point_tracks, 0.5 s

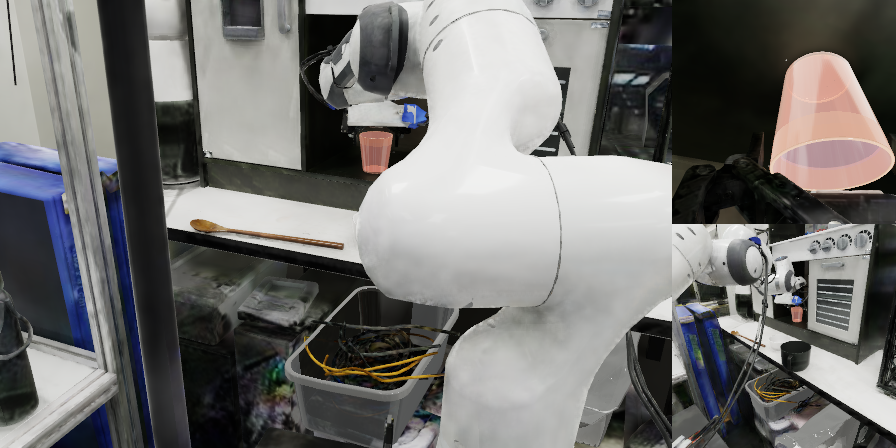R 91 -182 1339, 3 60 80, -100 -3 6, 88. Camera 457, 0 -93 -36
0: (377.1, 104.0, 1.243)
1: (399.5, 144.9, 1.335)
2: (352.2, 143.7, 1.342)

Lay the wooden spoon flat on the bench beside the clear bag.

0: (377.2, 103.6, 1.241)
1: (399.7, 144.5, 1.333)
2: (352.4, 143.4, 1.340)
